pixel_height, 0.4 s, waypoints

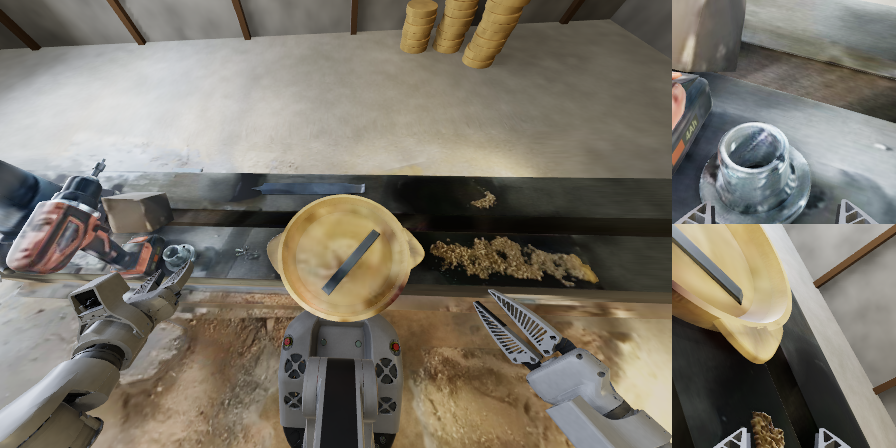R 306 454 48, -36 35 87, 42 -77 48, 32. L -423 508 131, -28 65 71, 93 0 36, 62. Base. Camera 563, -2 89 46, 100 2 0

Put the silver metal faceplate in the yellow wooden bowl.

R489302110500500500501 L173270055500498500501 B500500500
